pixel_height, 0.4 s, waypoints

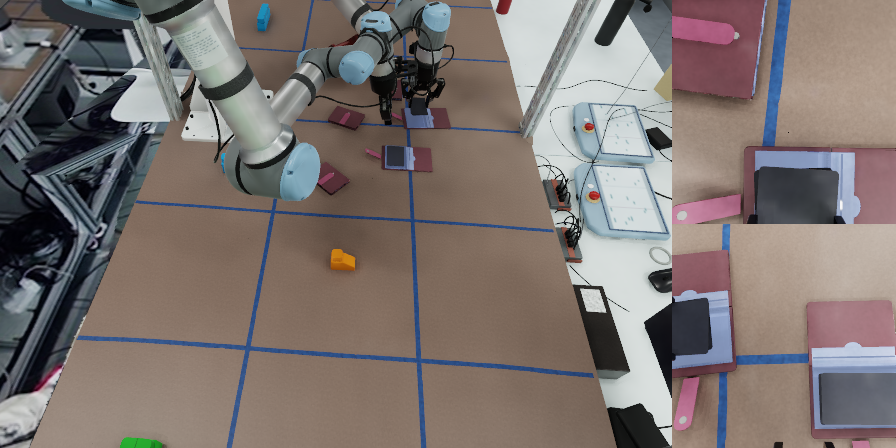R 171 898 1051, 21 98 -2, -11 0 -99, 31. L 285 942 1173, 0 100 0, 100 0 1, 54. Camera 1001, 1 81 59, 100 -1 0

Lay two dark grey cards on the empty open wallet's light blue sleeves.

R388118103500500500501 L419105060500499500460
